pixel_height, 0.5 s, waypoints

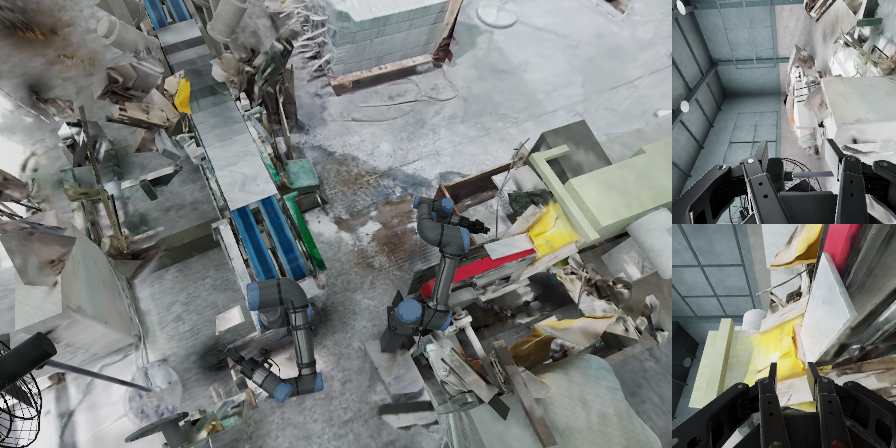R 913 2216 1081, 93 0 -36, 0 100 1, 34. L -410 1796 342, -82 0 57, -1 100 -1, 60. Camera 2627, 2 89 45, 100 -2 0

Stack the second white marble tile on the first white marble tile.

R488233397499503500499 L224348831500500500501
